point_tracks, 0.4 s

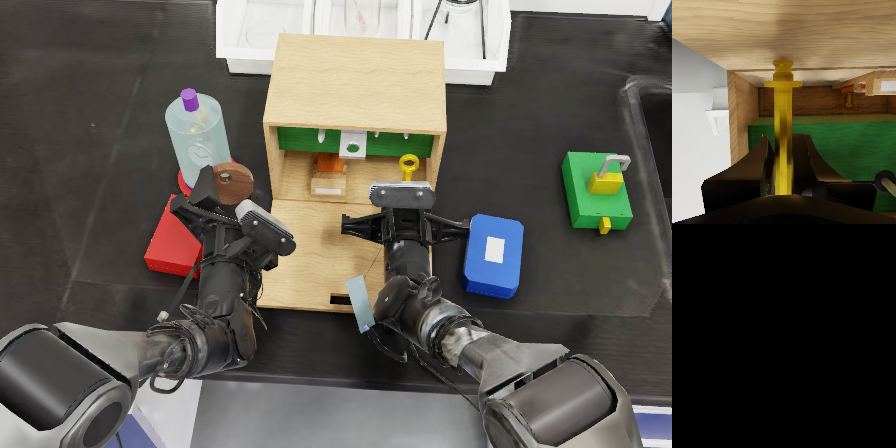R 95 -39 927, 4 -62 78, -100 -6 1, 11. L -140 -47 861, -4 -79 61, -62 -46 -64, 63. Camera 816, 0 -57 -82
0: (407.1, 252.1, 0.833)
1: (414.3, 196.8, 0.927)
2: (392.6, 195.5, 0.927)
10: (223.2, 264.6, 0.788)
11: (205.3, 172.2, 0.834)
12: (251.0, 203.4, 0.887)

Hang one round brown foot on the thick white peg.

0: (406.6, 237.7, 0.830)
1: (410.4, 177.2, 0.917)
2: (396.0, 176.8, 0.917)
10: (223.4, 264.6, 0.788)
11: (217.4, 180.4, 0.848)
12: (240.2, 195.9, 0.874)
